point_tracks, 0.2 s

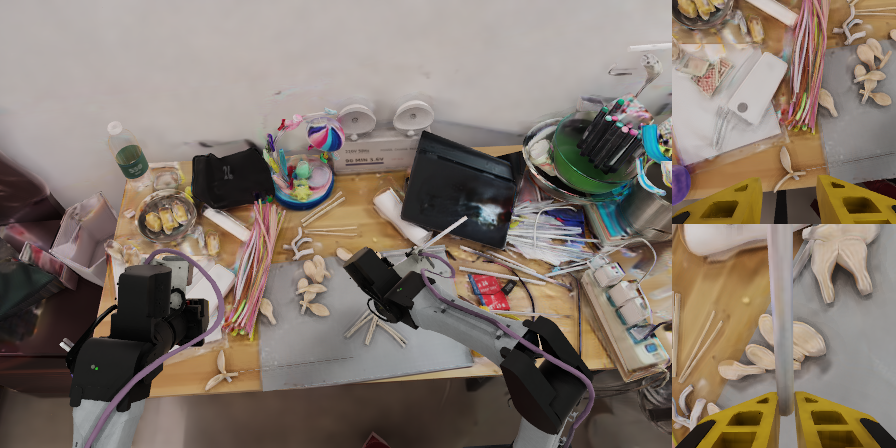R 105 110 1048, 6 -15 99, 60 80 8, 7. L -243 139 805, 2 -10 99, 100 -1 -2, 29. Camera 1061, 0 -50 -87
0: (388.1, 291.7, 0.929)
1: (381.6, 270.7, 1.046)
2: (389.1, 280.8, 1.049)
10: (158.7, 332.6, 0.685)
11: (201.4, 308.9, 0.804)
12: (171.7, 309.1, 0.805)

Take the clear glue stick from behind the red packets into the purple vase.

0: (374.8, 301.8, 0.913)
1: (369.8, 269.0, 1.022)
2: (376.6, 275.0, 1.027)
10: (171.5, 325.0, 0.680)
11: (214.6, 302.1, 0.798)
12: (184.0, 300.6, 0.800)
